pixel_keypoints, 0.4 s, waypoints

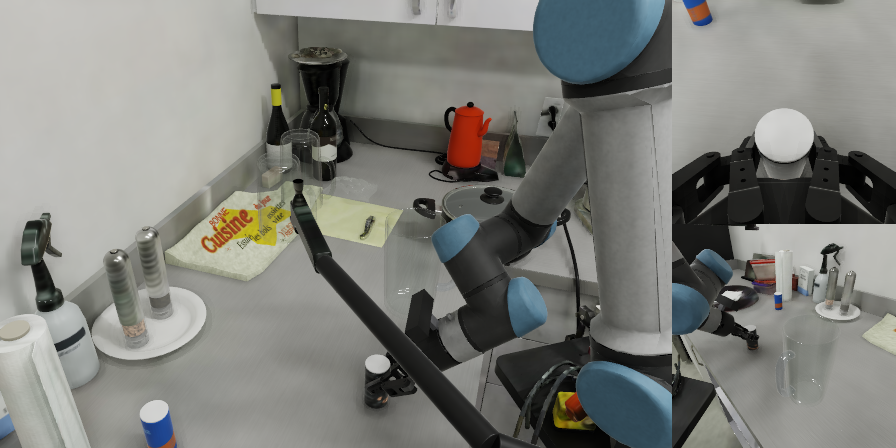R 72 258 923, -71 50 50, 24 -50 83, 40. Camera 754, 0 -86 -51

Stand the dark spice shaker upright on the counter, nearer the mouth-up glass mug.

R597685501538753489546700511
